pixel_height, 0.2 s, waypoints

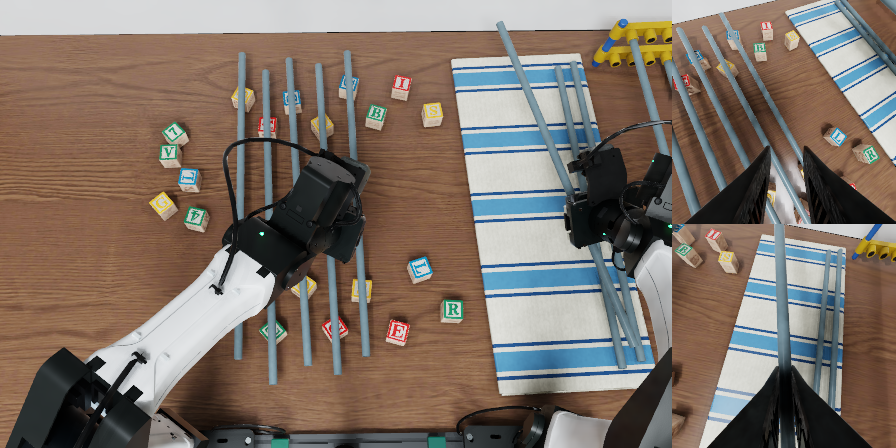R 359 802 339, -12 79 60, 97 -5 26, 12. L 10 772 307, 35 78 51, 88 -10 -46, 31. Camera 925, 0 94 35, 100 0 0

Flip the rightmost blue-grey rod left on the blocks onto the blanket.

R583217085492516503488 L346221129497478500500
